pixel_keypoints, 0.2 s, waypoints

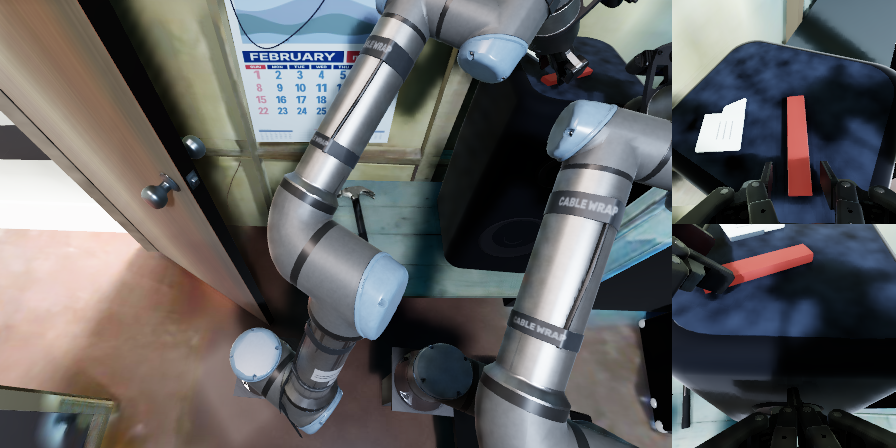R 480 -165 691, 0 -3 100, 100 4 0, 0. L 416 -291 696, 53 18 83, 41 80 -43, 47. Camera 1078, 2 -48 -88

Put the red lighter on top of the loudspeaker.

R805358499747379499758380499 L711206473726280477705250475
